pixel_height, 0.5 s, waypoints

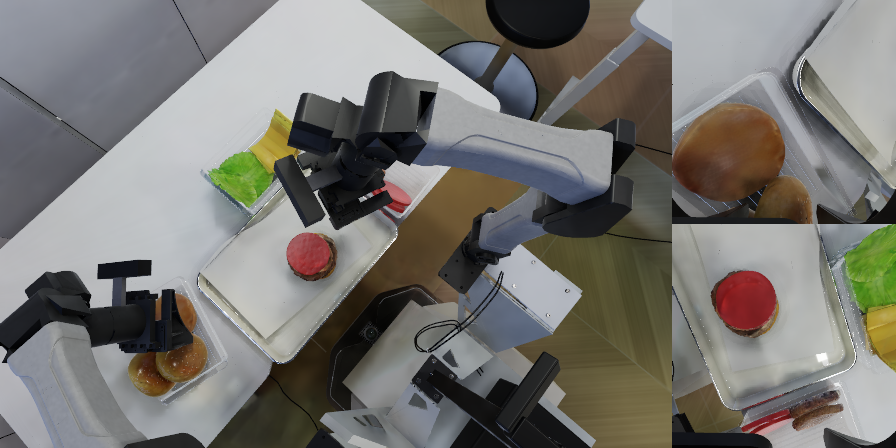R 36 580 208, -23 97 -4, -48 -8 87, 73. L -298 705 -53, 36 93 9, 93 -36 3, 60. Camera 765, 0 97 23, 100 0 0

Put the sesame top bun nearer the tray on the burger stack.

R357184185500500500501 L176337065500500503499
